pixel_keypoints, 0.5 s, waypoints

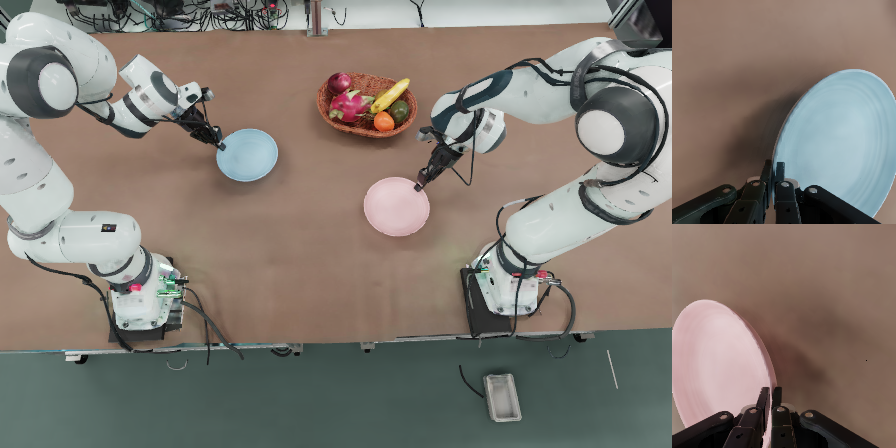R 259 -114 1187, -41 62 67, 67 -28 68, 4. L -376 -254 1259, 46 47 75, 84 5 -54, 3. Camera 1137, 1 -37 -93

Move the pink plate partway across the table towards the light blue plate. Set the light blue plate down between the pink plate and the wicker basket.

R534434470518482471520479467 L404365490430401493427400489
